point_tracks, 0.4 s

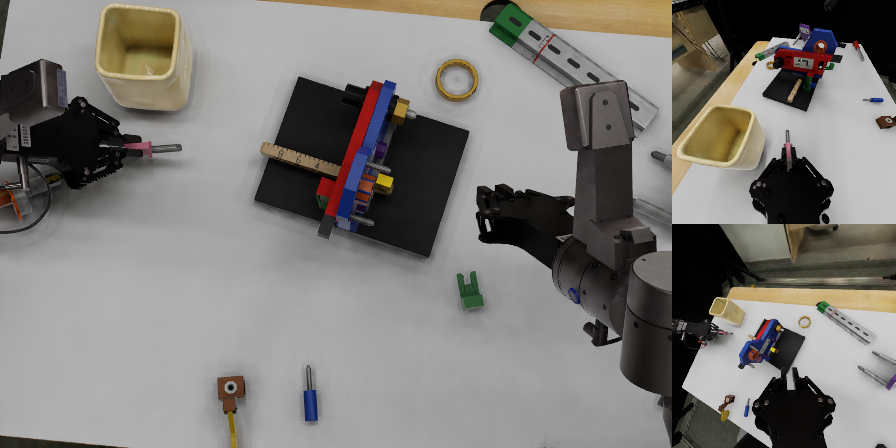R 142 -25 934, -36 -36 86, 93 -12 34, 11. L -210 -78 1072, 81 4 59, 12 97 -23, 7. Camera 1087, 0 -20 -98
0: (568.7, 246.7, 0.831)
1: (478.9, 198.4, 0.929)
2: (509.2, 194.6, 0.940)
10: (16.2, 137.7, 1.002)
11: (132.5, 160.7, 1.069)
12: (130.7, 135.9, 1.075)

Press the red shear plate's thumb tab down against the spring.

0: (494.5, 254.9, 0.825)
1: (415.5, 204.2, 0.924)
2: (444.9, 201.9, 0.934)
10: (61.8, 134.6, 0.997)
11: (176.4, 165.8, 1.058)
12: (177.4, 147.0, 1.063)
